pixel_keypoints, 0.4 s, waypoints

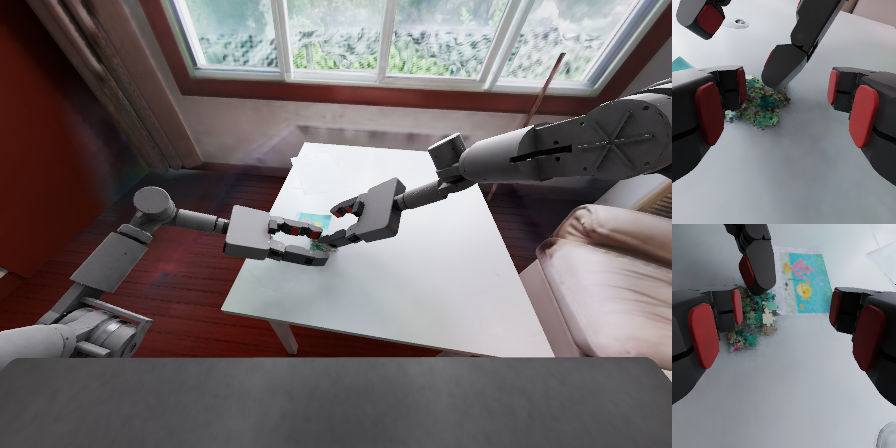R -18 11 816, -64 22 74, 30 -81 50, 106. L -54 70 768, 89 21 41, 18 65 -74, 106. Base. Camera 665, 0 -67 -75

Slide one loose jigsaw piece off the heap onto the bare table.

R517495507488529506499486505 L450522501487553500481514503 B500500501
